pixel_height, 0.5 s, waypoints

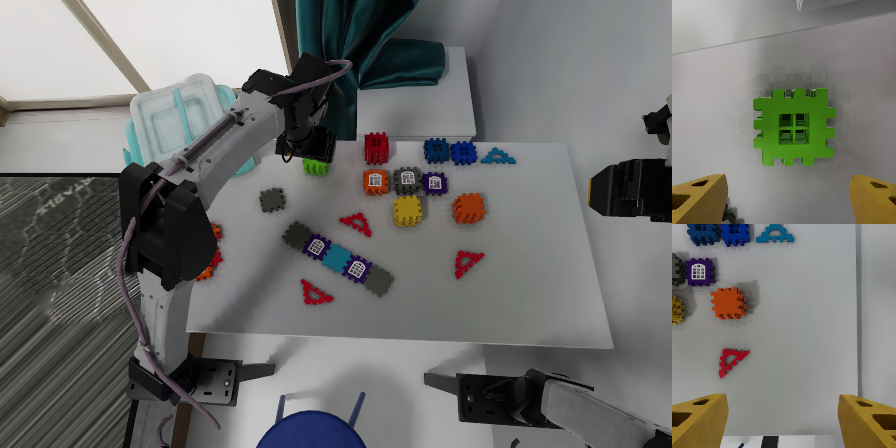R 360 416 200, 3 91 42, 100 -1 -6, 55. L -82 633 415, 5 97 25, 98 0 -21, 60. Camera 719, -4 93 36, 100 4 0

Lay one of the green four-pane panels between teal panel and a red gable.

R624196300501499502501 L310151087501500500500
